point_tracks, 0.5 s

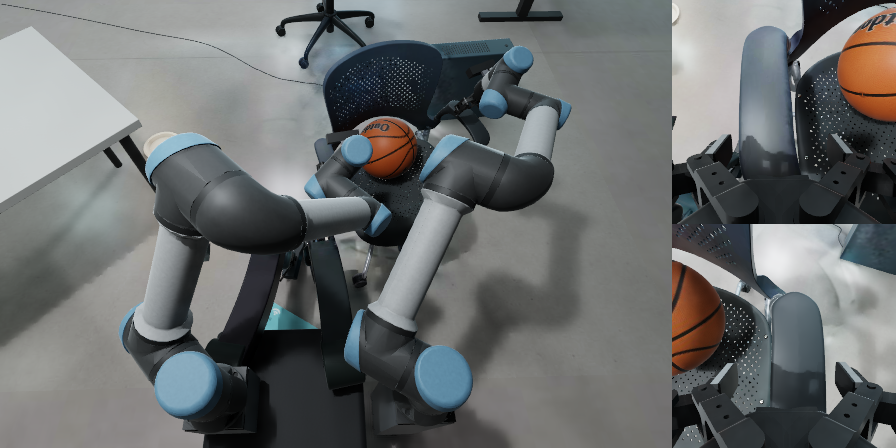R 456 -399 1321, -16 17 97, 90 -39 21, 85. L 7 -178 1205, -16 0 99, 97 -18 16, 85. Camera 1622, 0 -51 -86
0: (486.5, 90.8, 1.205)
1: (455.1, 113.5, 1.310)
2: (480.1, 103.7, 1.333)
10: (345.3, 161.5, 1.086)
11: (354.4, 165.1, 1.213)
12: (322.1, 170.2, 1.197)

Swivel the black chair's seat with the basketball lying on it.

0: (488.5, 91.9, 1.209)
1: (457.2, 114.1, 1.315)
2: (482.7, 105.2, 1.336)
10: (341.9, 162.3, 1.087)
11: (351.0, 165.5, 1.213)
12: (318.9, 171.7, 1.196)
